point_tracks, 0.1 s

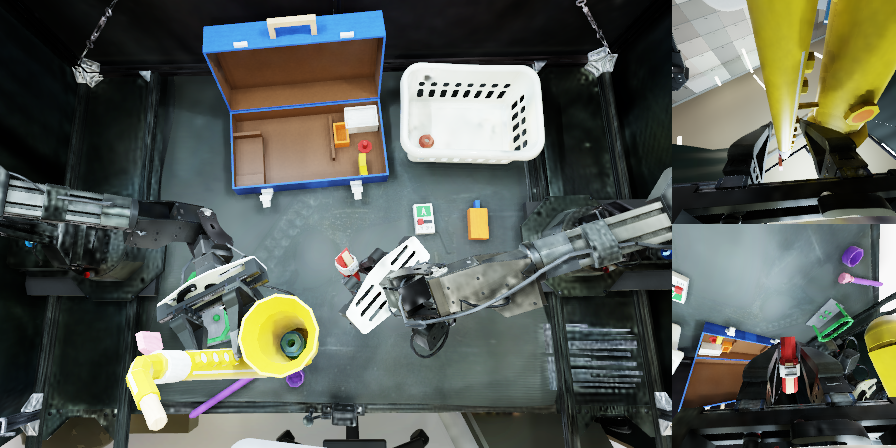R 28 82 659, -41 5 91, -67 67 -33, 22. L -139 158 489, 33 72 -61, 88 -46 -7, 39. Camera 860, -2 -22 -98
0: (393.2, 280.8, 0.549)
1: (361.8, 266.2, 0.666)
2: (344.9, 284.6, 0.652)
10: (205.7, 276.0, 0.562)
11: (240.9, 345.6, 0.486)
12: (198.1, 367.4, 0.491)

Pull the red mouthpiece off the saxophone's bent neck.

0: (368.7, 274.3, 0.571)
1: (347.6, 275.3, 0.687)
2: (339.0, 283.2, 0.681)
10: (205.8, 276.0, 0.562)
11: (236.9, 347.6, 0.487)
12: (202.2, 365.3, 0.490)
